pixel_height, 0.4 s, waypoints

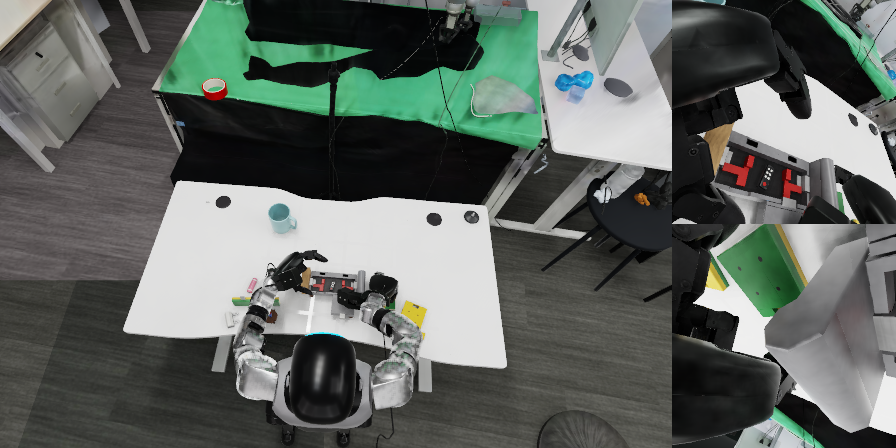R 158 1244 460, 11 99 -3, 8 2 100, 88, tips -15 32 131, -16 134 130, -48 45 63. L -36 1118 476, 81 55 -21, -41 27 -87, 90, tips 0 -32 132, -3 -138 131, -40 -46 63. Camera 1255, 1 86 51, 100 -2 0

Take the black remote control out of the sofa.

R376295018501498502507 L317275140499498499505t500499500i500501500
